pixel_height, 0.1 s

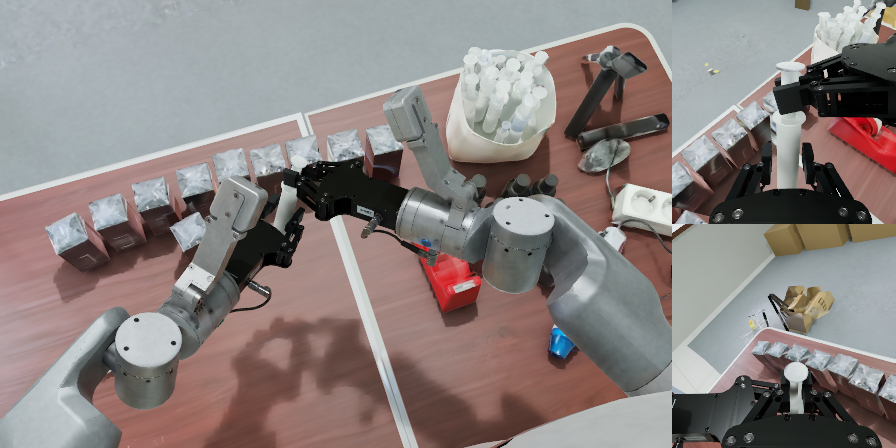R -43 728 311, -88 24 42, 48 46 75, 10. L -63 781 285, 45 47 76, 86 0 -51, 27. Camera 1012, 0 94 33, 100 0 0

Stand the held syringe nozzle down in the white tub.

R298175284500500500490 L283213231500500500501
